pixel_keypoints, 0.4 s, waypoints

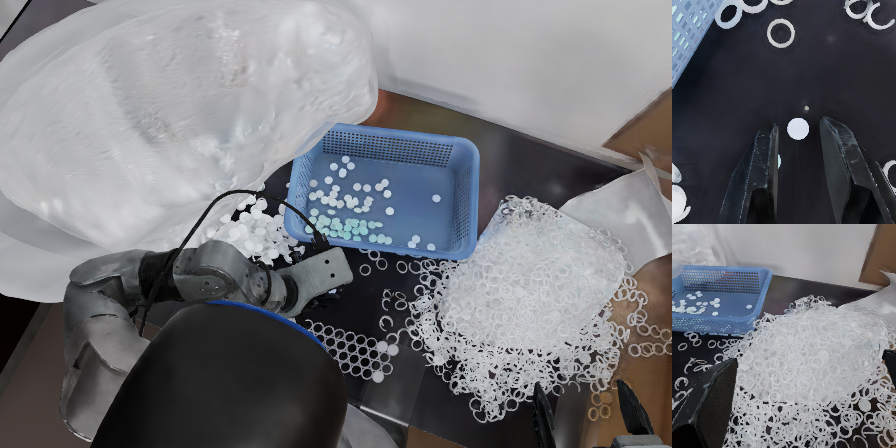R 263 179 545, -2 -81 58, 100 -1 2, 82. L -10 96 750, 55 7 83, 36 88 -31, 21. Camera 753, 0 -33 -94

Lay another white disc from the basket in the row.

R781898500696749500790746500 L430566433498600425492552430
